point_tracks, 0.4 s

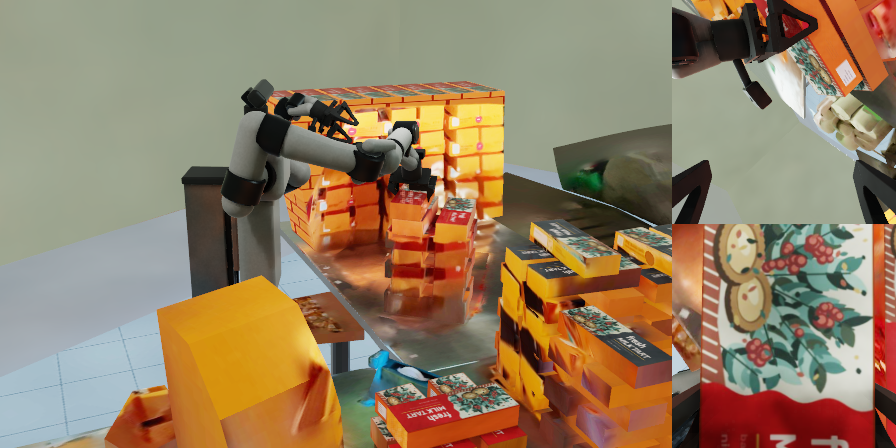R 226 -80 2142, 12 67 73, 96 11 -26, 87. L 46 -274 2176, 84 53 -8, -19 45 87, 89. Base. Camera 1009, 0 -94 -34
0: (411.5, 166.9, 2.054)
1: (395.5, 195.0, 2.156)
2: (431.6, 198.5, 2.128)
10: (317.5, 110.6, 2.186)
11: (347.7, 141.6, 2.224)
12: (355.5, 121.0, 2.128)
base: (0.000, 0.000, 0.000)

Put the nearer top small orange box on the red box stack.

0: (411.3, 169.6, 2.061)
1: (402.2, 198.2, 2.157)
2: (424.4, 200.4, 2.140)
10: (317.5, 110.6, 2.186)
11: (347.7, 141.5, 2.224)
12: (355.5, 121.1, 2.128)
base: (0.000, 0.000, -0.001)
